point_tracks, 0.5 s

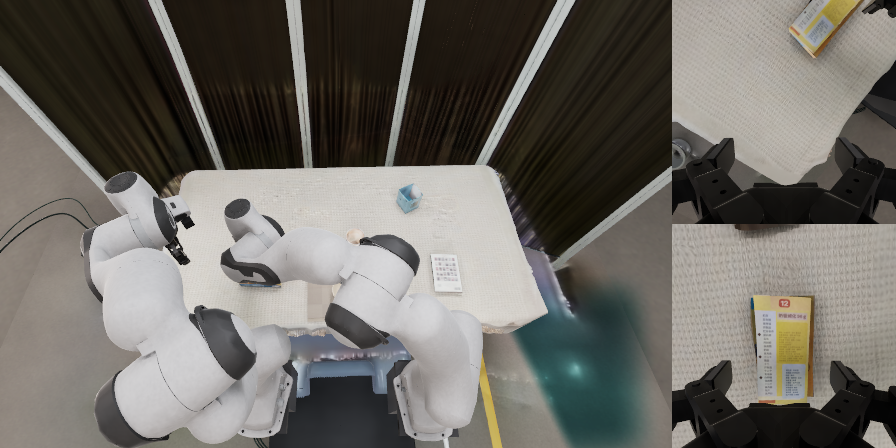R -254 127 1183, 0 51 86, -9 85 -51, 85. L -459 78 1031, 0 51 86, 60 69 -42, 85. Camera 1206, 0 -51 -86
0: (253.5, 245.4, 1.080)
1: (263.7, 247.9, 1.210)
2: (257.5, 276.2, 1.156)
10: (162.3, 230.3, 0.928)
11: (187.2, 263.7, 1.009)
12: (172.6, 238.2, 1.052)

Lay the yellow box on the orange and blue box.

0: (262.6, 240.9, 1.047)
1: (272.3, 243.9, 1.177)
2: (266.3, 272.9, 1.124)
10: (162.4, 230.4, 0.928)
11: (187.3, 263.9, 1.009)
12: (172.6, 238.2, 1.052)
